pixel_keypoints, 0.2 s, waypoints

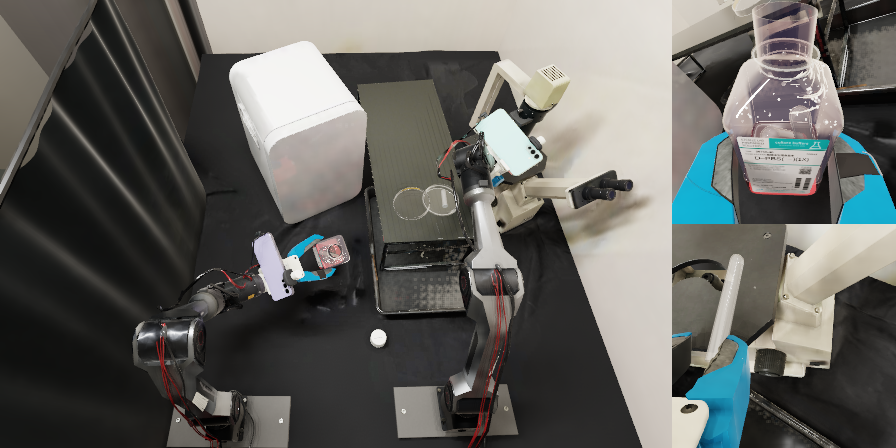R 422 -140 1058, 52 -1 86, 45 85 -27, 26. L -26 81 1048, 79 -26 56, 36 93 -7, 79. Camera 1052, -1 -51 -86

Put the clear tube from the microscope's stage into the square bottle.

R649416499654416497661433500 L452568500494561501487531499
